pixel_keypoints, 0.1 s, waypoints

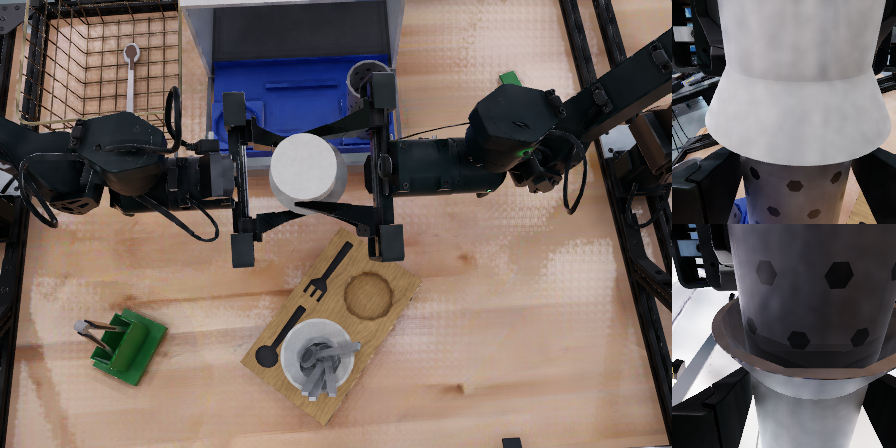R -28 -50 557, -98 5 -20, 5 100 -1, 58. L -29 -49 627, 99 -6 12, 6 100 -1, 58. Camera 791, -1 -33 -94

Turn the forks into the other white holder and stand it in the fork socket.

R589427504470402481474492536 L359427495474449517470366468
